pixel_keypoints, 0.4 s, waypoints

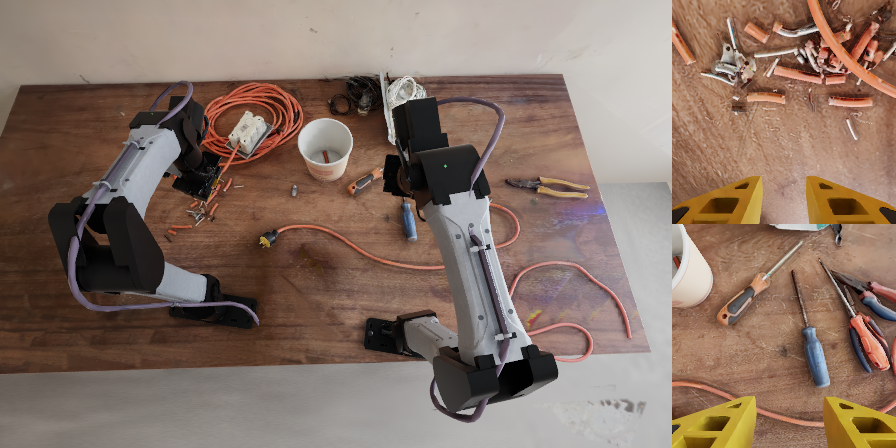R 136 -86 643, 8 -11 99, 99 14 -6, 33. L -302 -84 799, -7 32 94, 33 -89 33, 21. Camera 826, 0 -35 -94

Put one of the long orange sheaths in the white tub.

R581430500556430500585435500 L312448517339468515336495511
